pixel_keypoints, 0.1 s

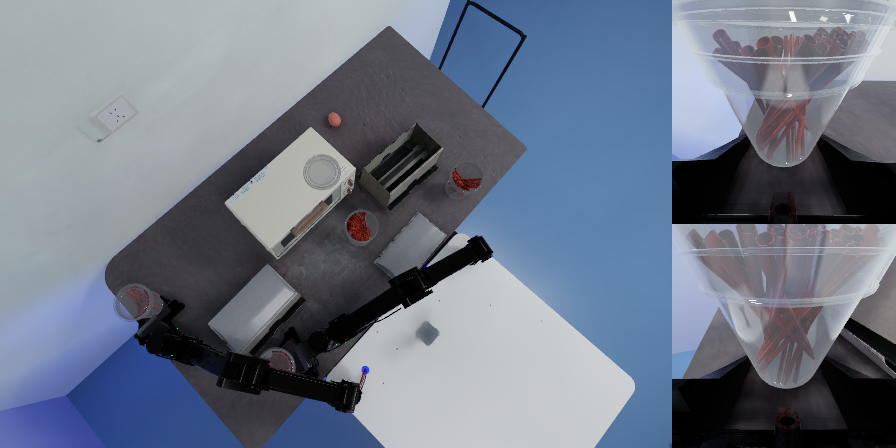R -162 437 1235, -82 54 20, -49 -84 23, 87. L -596 273 1274, -66 -56 50, 71 -68 19, 87. Camera 1314, 0 -26 -96

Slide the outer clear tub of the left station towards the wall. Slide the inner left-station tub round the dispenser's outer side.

R480680499457734497440683498 L334664501333606502304644501
